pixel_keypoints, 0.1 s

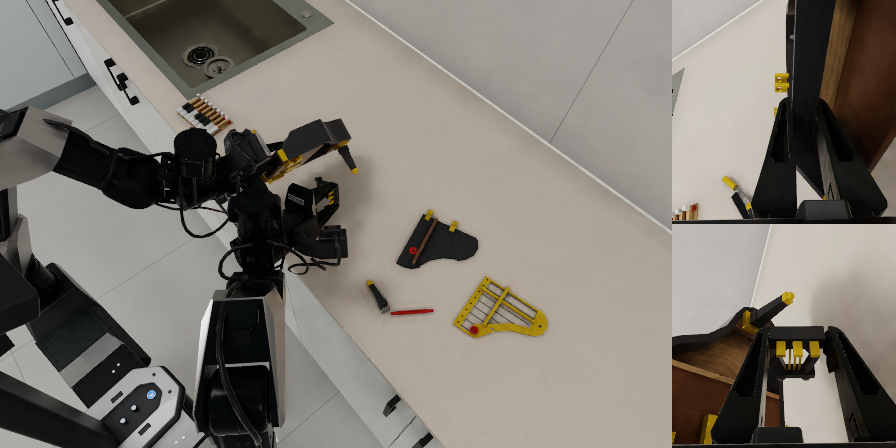R -7 -47 792, 64 -51 58, 6 78 62, 33. L -95 -128 803, 74 -42 52, 48 88 3, 14. Camera 750, -1 -52 -85

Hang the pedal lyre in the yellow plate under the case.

R440518506490455512490468489 L387429500449399500443383500
